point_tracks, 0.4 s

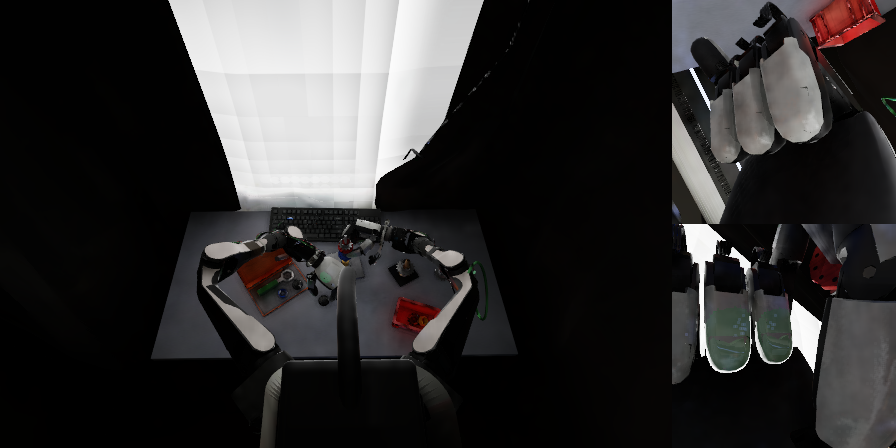R 33 92 1190, -74 41 -52, 65 63 -42, 21, tips 38 93 75, 40 49 82, 18 74 8, 34 71 -5, 48 69 -18. L -42 248 1179, -23 93 29, 94 29 -20, 41, tips 28 -102 90, 32 -39 97, 16 -73 20, 28 -76 2, 48 -71 -4. Camera 1170, 0 -55 -83
0: (369.3, 235.6, 1.253)
1: (341.6, 246.6, 1.198)
2: (349.4, 254.4, 1.181)
3: (0.038, 0.093, 0.075)
4: (0.040, 0.049, 0.082)
5: (0.018, 0.074, 0.008)
6: (0.034, 0.071, -0.005)
7: (0.048, 0.069, -0.018)
10: (331.8, 264.6, 1.145)
11: (332.1, 298.6, 1.173)
12: (315.9, 292.8, 1.185)
13: (0.028, -0.102, 0.090)
14: (0.032, -0.039, 0.097)
15: (0.016, -0.073, 0.020)
16: (0.028, -0.076, 0.002)
17: (0.048, -0.071, -0.004)

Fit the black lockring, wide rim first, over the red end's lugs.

0: (369.3, 235.6, 1.253)
1: (342.7, 247.7, 1.196)
2: (348.3, 253.3, 1.184)
10: (331.6, 266.3, 1.156)
11: (332.5, 300.4, 1.182)
12: (314.8, 294.0, 1.195)
13: (0.029, -0.101, 0.090)
14: (0.032, -0.040, 0.097)
